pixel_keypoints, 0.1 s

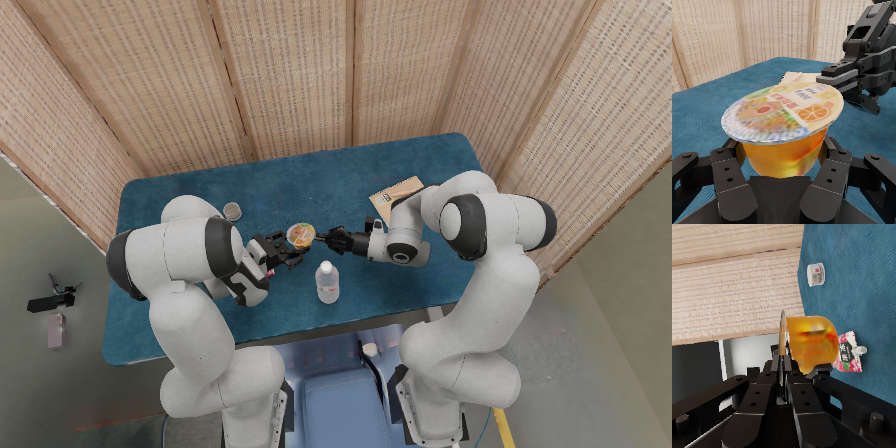R -49 42 1228, -98 -15 16, 3 63 77, 3. L -117 55 1271, 74 -39 55, 64 66 -39, 60. Camera 1235, -1 -50 -86

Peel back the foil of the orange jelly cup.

R522521484484514496485518489 L434549500468532506461519494
